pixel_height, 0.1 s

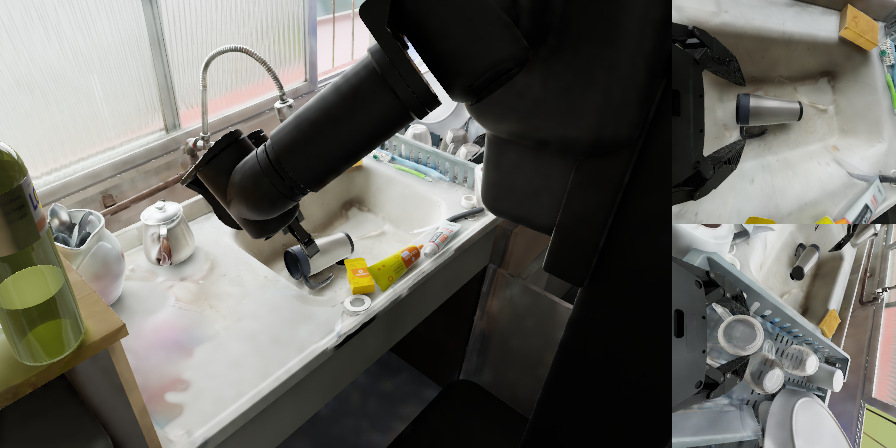R 348 656 1203, -59 78 20, 31 -1 95, 76. L -74 731 922, 26 92 31, 61 9 -78, 95. Camera 817, 0 58 81, 100 0 0

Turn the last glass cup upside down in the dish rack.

R466162158499500499459 L302248086500500500500
